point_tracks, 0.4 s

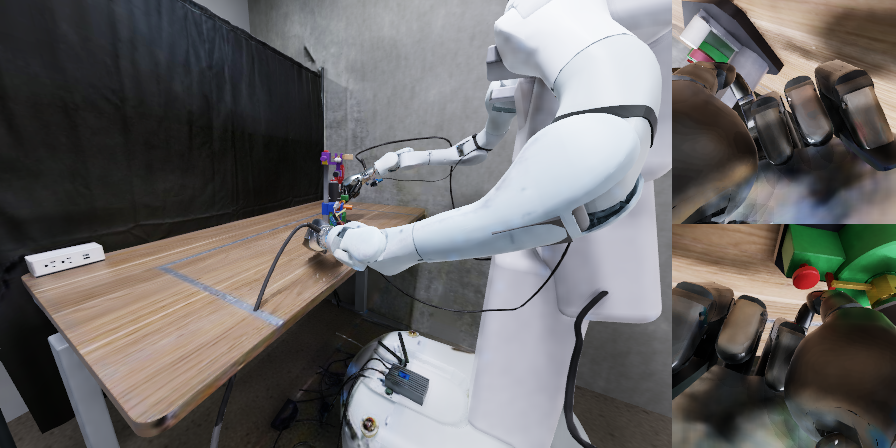R 28 -100 1134, -35 93 -12, 70 18 -69, 0, tips -15 -157 236, -17 -164 237, -5 -143 145, 21 -137 143, 37 -147 131. L -3 29 776, 40 20 89, -91 7 40, 0, tips -34 165 220, -38 173 223, -20 155 132, 0 156 130, 15 166 116. Camera 294, 0 -97 -26
0: (350.8, 179.4, 1.148)
1: (340.4, 202.4, 1.141)
2: (343.5, 202.9, 1.127)
3: (-0.015, -0.157, 0.236)
4: (-0.017, -0.164, 0.237)
5: (-0.005, -0.143, 0.145)
6: (0.021, -0.137, 0.143)
7: (0.037, -0.147, 0.131)
10: (317.4, 226.1, 0.669)
11: (332.3, 233.4, 0.780)
12: (338.0, 233.1, 0.772)
13: (-0.034, 0.165, 0.220)
14: (-0.038, 0.173, 0.223)
15: (-0.020, 0.155, 0.132)
16: (0.000, 0.156, 0.130)
17: (0.015, 0.166, 0.116)

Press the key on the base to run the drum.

5: (-0.005, -0.142, 0.145)
6: (0.021, -0.138, 0.143)
10: (298.3, 221.2, 0.614)
11: (315.0, 224.7, 0.730)
12: (321.1, 223.7, 0.723)
